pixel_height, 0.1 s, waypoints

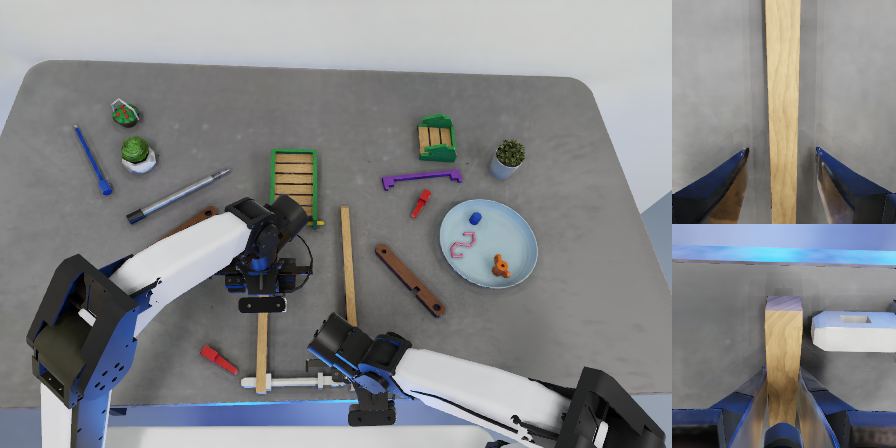R 94 824 186, -1 96 27, -100 0 -5, 16. L -68 812 310, 0 100 0, -100 0 -5, 41. Camera 842, 7 88 48, 100 -8 0

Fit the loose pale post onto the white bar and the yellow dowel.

R354359018499500500484 L264289019500500500501
